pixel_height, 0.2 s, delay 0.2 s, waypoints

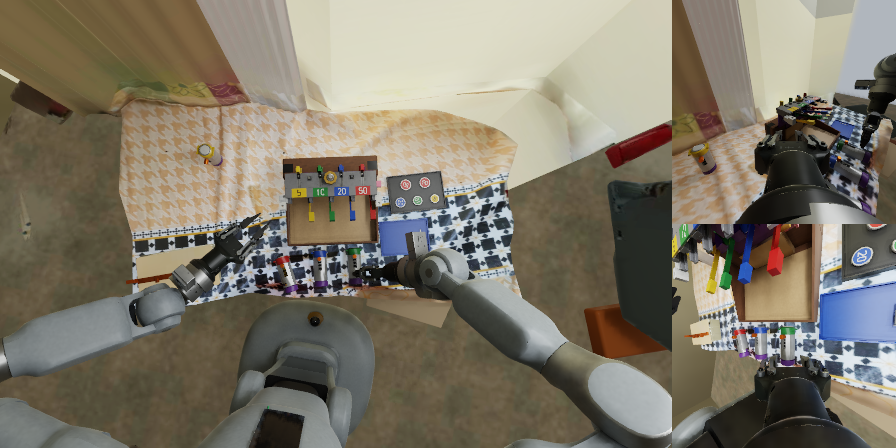R 74 1033 -24, -50 86 -3, 86 50 6, 53. L -181 910 107, 65 34 68, 72 0 -70, 31. Camera 1082, 0 99 11, 100 0 0

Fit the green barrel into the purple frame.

R360273040500500500492 L262220171500500500499
